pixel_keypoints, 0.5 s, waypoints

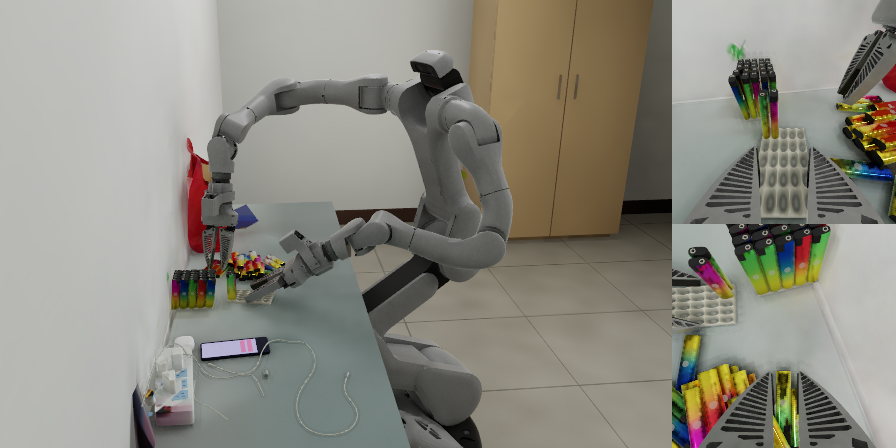R -347 117 1975, -6 99 9, -98 -7 18, 31. L -226 185 1847, -85 46 27, 11 -34 93, 65. Base. Camera 826, 0 -94 -34

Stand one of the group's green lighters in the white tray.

R384499499392561498373559499 L454573500421593498415611503
